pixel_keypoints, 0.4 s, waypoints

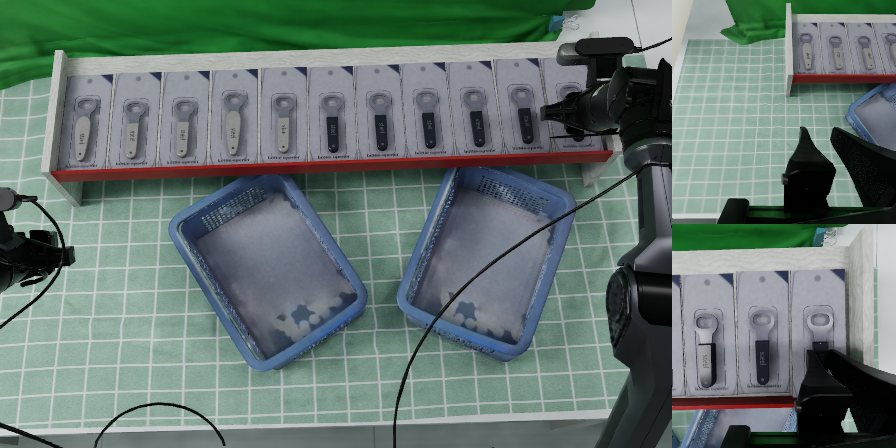R 354 -156 1012, 1 -1 100, 100 -4 -1, 20. L -381 21 875, 0 -23 97, 100 -2 0, 34. Camera 1024, 0 -35 -94

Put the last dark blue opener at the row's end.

R771322501728341500751340501 L157566501225524501179526501
